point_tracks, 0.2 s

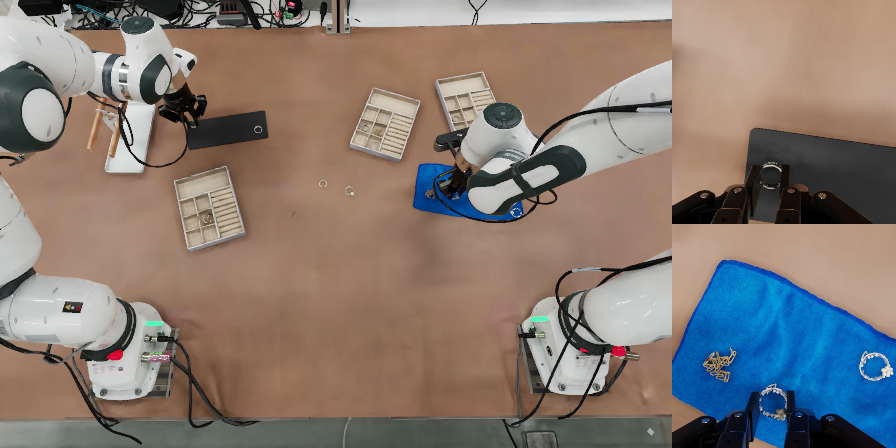R 324 -84 1097, 2 35 94, 96 -28 9, 26. L -423 -300 1185, 0 36 93, 95 -28 10, 21. Camera 1035, -1 -35 -93
0: (467.3, 172.5, 0.985)
1: (446.9, 195.6, 1.095)
2: (462.6, 190.9, 1.099)
10: (177.2, 95.6, 1.073)
11: (199.2, 120.6, 1.187)
12: (185.5, 124.2, 1.182)

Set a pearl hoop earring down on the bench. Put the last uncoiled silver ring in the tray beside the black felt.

0: (452.0, 170.6, 0.963)
1: (436.9, 193.2, 1.074)
2: (444.0, 191.4, 1.076)
10: (170.7, 100.0, 1.026)
11: (190.7, 126.5, 1.139)
12: (183.7, 128.4, 1.137)
